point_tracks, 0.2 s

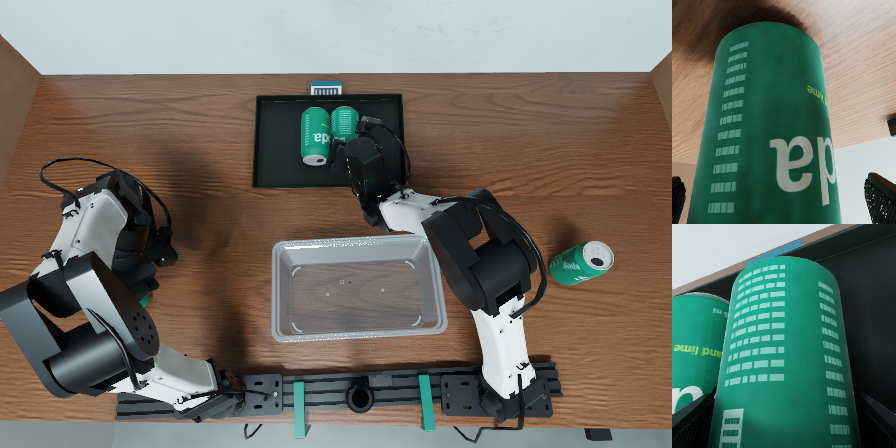R 24 -183 868, -24 -66 71, 92 8 39, 67. L -412 119 727, -44 67 60, 68 68 -26, 85. Camera 808, -2 -35 -94
0: (362.0, 173.3, 0.783)
1: (328.9, 140.0, 0.851)
2: (363.6, 146.4, 0.885)
10: (126.4, 246.5, 0.655)
11: (134.4, 307.1, 0.713)
12: (104.8, 267.0, 0.741)

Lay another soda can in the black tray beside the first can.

0: (361.1, 173.3, 0.783)
1: (325.1, 139.6, 0.849)
2: (366.0, 146.9, 0.888)
10: (126.0, 247.6, 0.658)
11: (132.1, 306.0, 0.717)
12: (105.9, 268.9, 0.743)
